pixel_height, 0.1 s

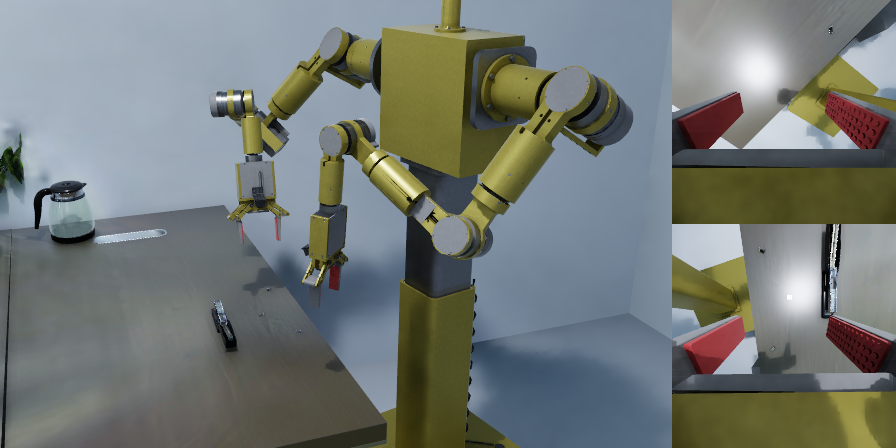R -188 704 1795, 7 96 -26, -96 0 -26, 83. L -25 712 1491, -6 100 3, 43 0 90, 83. Base. Camera 872, 0 34 94, 100 0 0

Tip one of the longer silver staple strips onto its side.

R260242168500500500500 L324298160 B510500502
